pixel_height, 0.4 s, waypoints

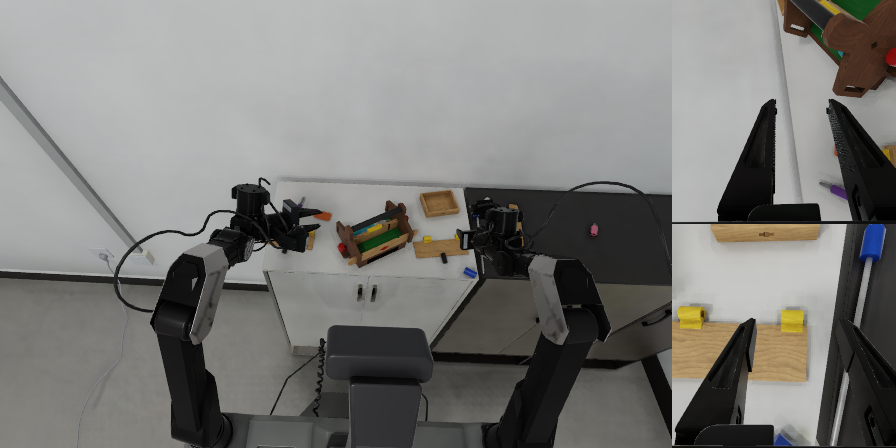R 359 850 555, -9 65 75, 99 0 12, 52. L -47 749 522, 83 37 42, -13 86 -49, 32. Camera 927, 0 83 56, 100 0 0

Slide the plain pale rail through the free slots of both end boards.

R521234048511533501501 L307204212546531495501
